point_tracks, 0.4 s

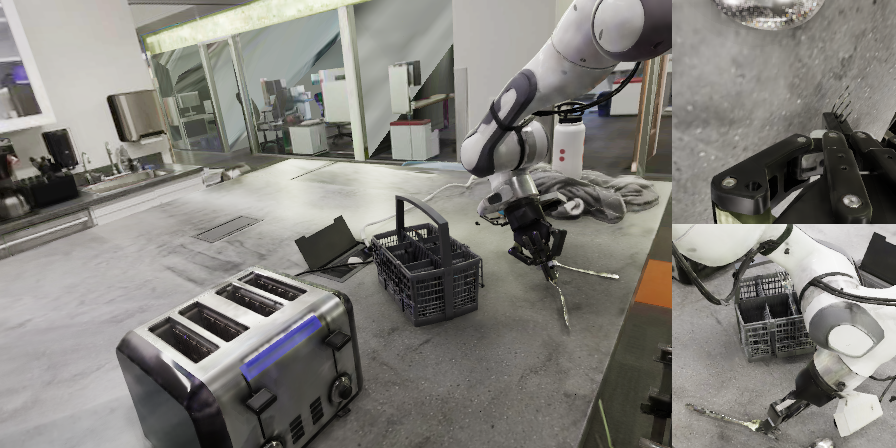R 454 108 892, 25 92 -32, 58 -40 -71, 3. Camera 504, -13 -92 -36
0: (528.1, 222.9, 0.930)
1: (545.1, 276.4, 0.901)
2: (555.3, 273.0, 0.884)

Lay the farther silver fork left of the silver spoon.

0: (528.5, 222.9, 0.929)
1: (545.6, 276.4, 0.897)
2: (554.5, 273.5, 0.883)
